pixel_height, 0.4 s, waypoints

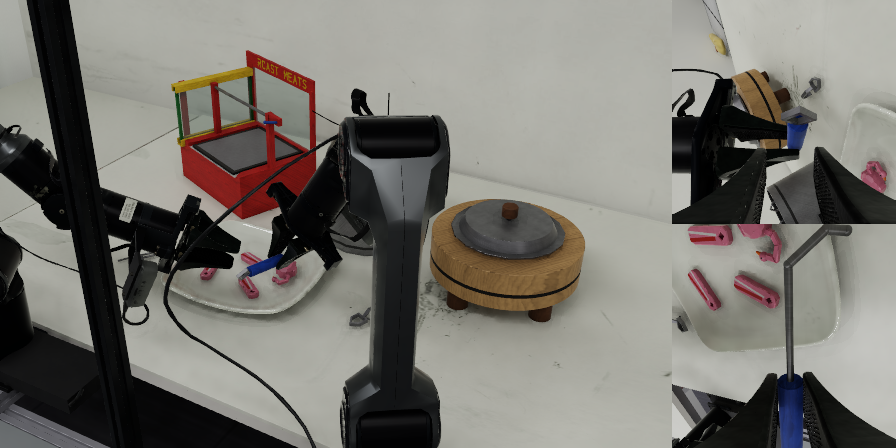R -77 593 942, -48 85 21, 60 49 -63, 14. L -149 569 912, 91 41 6, -41 87 27, 28. Camera 711, 0 50 87, 100 0 0

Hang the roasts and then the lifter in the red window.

R282254122501500500486 L232253142500500499501
